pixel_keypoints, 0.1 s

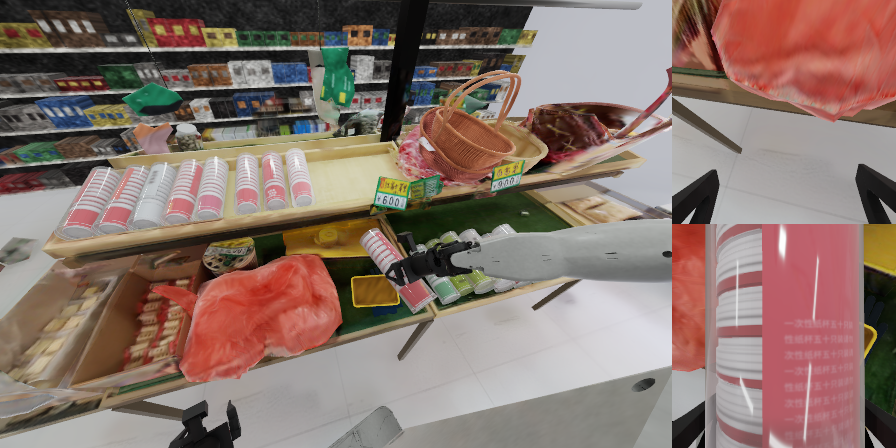R 195 150 645, -42 34 84, 84 -19 50, 76. L -328 505 528, -42 1 91, 88 -21 42, 89. Base. Head -28 42. Camera 858, 0 -74 -67

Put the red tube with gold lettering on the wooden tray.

R582551453542569459560557458 L368856500399768500351806500 E500500
